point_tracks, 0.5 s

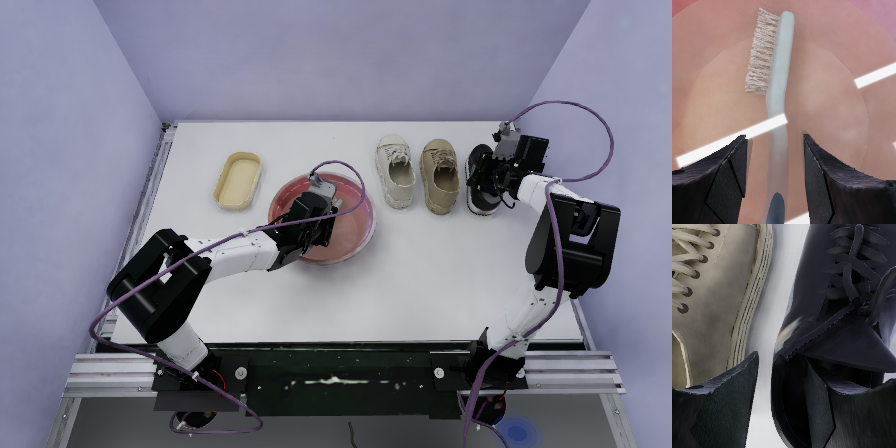R 386 -119 980, -17 -31 93, 98 5 19, 33. L -36 4 915, 32 -33 89, 92 33 -21, 38. Camera 849, 0 -50 -86
0: (502.3, 190.9, 0.868)
1: (467.3, 180.3, 0.975)
2: (484.6, 181.6, 0.985)
10: (303.3, 243.4, 0.809)
11: (332.2, 229.4, 0.909)
12: (311.7, 222.0, 0.921)

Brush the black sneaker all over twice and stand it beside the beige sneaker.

0: (516.3, 189.9, 0.818)
1: (476.8, 181.8, 0.926)
2: (494.5, 184.1, 0.938)
10: (298.9, 228.3, 0.741)
11: (332.0, 213.5, 0.839)
12: (309.7, 205.7, 0.852)
